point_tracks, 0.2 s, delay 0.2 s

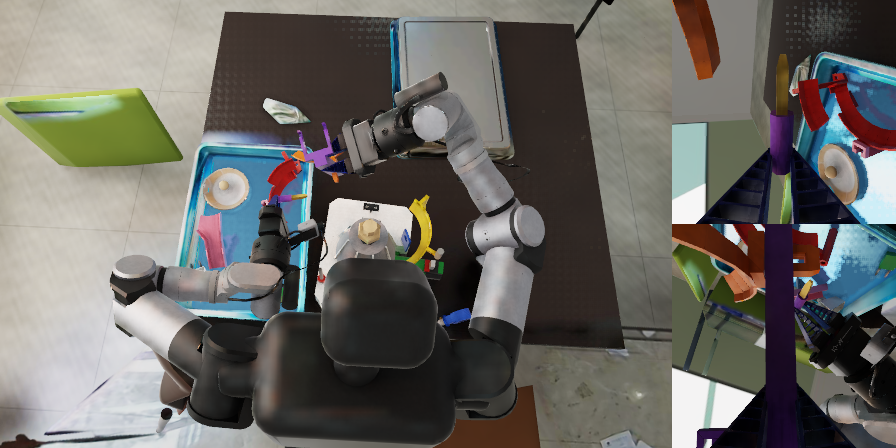R -25 -134 1039, -73 23 64, 28 96 -3, 22. L -148 -60 1184, 5 -73 69, 14 68 72, 17. Camera 1341, -1 -35 -94
0: (366.8, 145.5, 0.962)
1: (322.2, 154.7, 1.039)
2: (327.5, 172.7, 1.038)
10: (270.7, 235.5, 1.102)
11: (279.1, 205.4, 1.197)
12: (275.8, 195.0, 1.171)

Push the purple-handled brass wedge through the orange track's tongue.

0: (357.6, 145.9, 0.959)
1: (312.5, 156.4, 1.031)
2: (313.4, 165.2, 1.028)
10: (267.0, 234.0, 1.110)
11: (273.2, 193.4, 1.175)
12: (271.5, 189.1, 1.158)
